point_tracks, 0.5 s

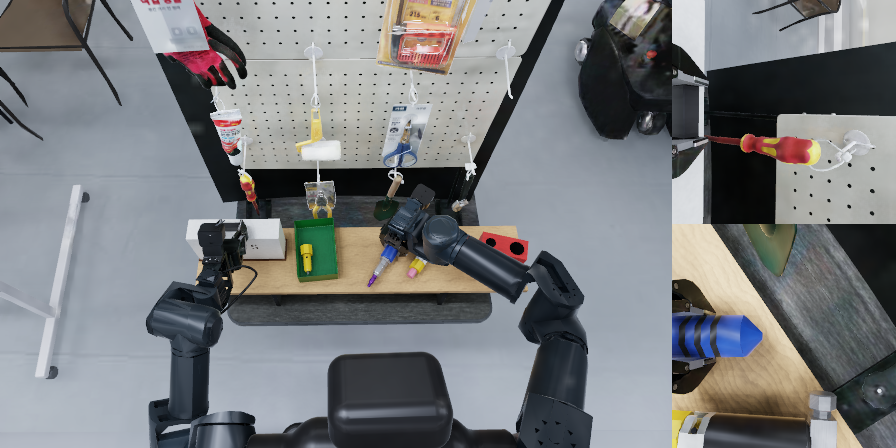R 154 60 1255, 0 33 94, 83 53 -18, 35. L -252 8 1142, 1 -62 78, 100 -1 -2, 44. Camera 1322, -2 -44 -90
0: (400.1, 232.4, 1.142)
1: (385.4, 241.2, 1.260)
2: (403.0, 252.3, 1.250)
10: (221.4, 261.3, 1.048)
11: (244.5, 227.2, 1.141)
12: (218.2, 227.4, 1.143)

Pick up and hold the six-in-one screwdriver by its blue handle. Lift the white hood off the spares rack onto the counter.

0: (410.4, 232.1, 1.070)
1: (398.1, 240.8, 1.188)
2: (405.1, 244.7, 1.186)
10: (212.9, 248.6, 0.984)
11: (228.6, 213.6, 1.078)
12: (219.9, 213.6, 1.078)
